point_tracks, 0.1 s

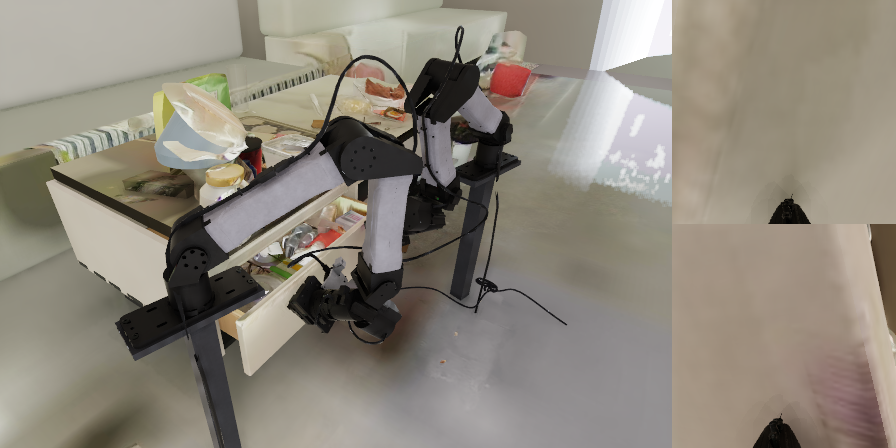R 90 21 1090, -75 20 63, -24 -97 3, 0. L -90 168 879, -67 13 73, 57 73 39, 0. Camera 458, 0 -85 -53
0: (410.6, 222.7, 1.014)
1: (371.6, 236.0, 1.090)
2: (369.8, 228.5, 1.090)
10: (331.1, 304.9, 0.791)
11: (295.8, 307.5, 0.883)
12: (289.9, 301.3, 0.875)

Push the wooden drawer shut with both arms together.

0: (392.1, 221.1, 1.028)
1: (355.6, 234.6, 1.105)
2: (353.8, 227.2, 1.106)
10: (321.0, 292.1, 0.815)
11: (287.5, 298.1, 0.905)
12: (281.5, 292.2, 0.897)
